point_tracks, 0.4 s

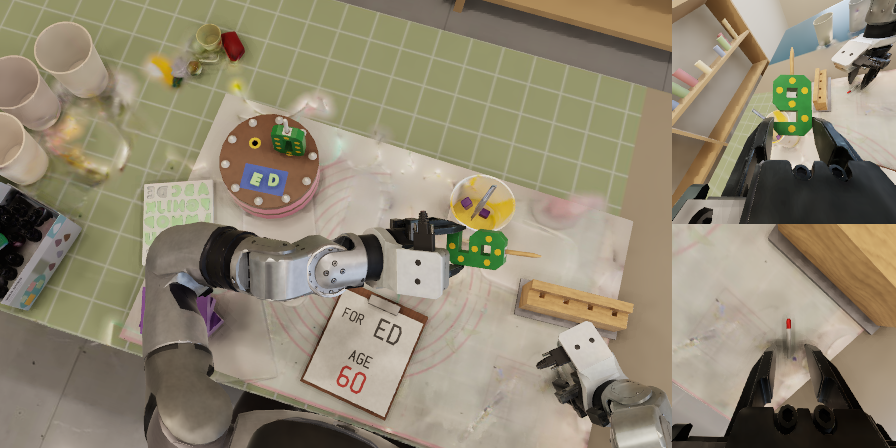R 308 205 889, -12 1 99, 90 -41 11, 31. L 136 26 762, 89 -7 45, -3 98 21, 40. Camera 924, 0 -25 -97
0: (617.3, 401.6, 0.770)
1: (552.2, 387.0, 0.886)
2: (585.4, 370.2, 0.892)
10: (364.3, 256.9, 0.707)
11: (454.4, 272.7, 0.768)
12: (458.1, 221.6, 0.755)

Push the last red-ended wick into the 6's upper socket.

0: (616.3, 401.3, 0.771)
1: (561.3, 381.7, 0.889)
2: (574.3, 375.0, 0.891)
10: (364.3, 256.9, 0.707)
11: (455.6, 255.7, 0.764)
12: (456.9, 238.6, 0.759)
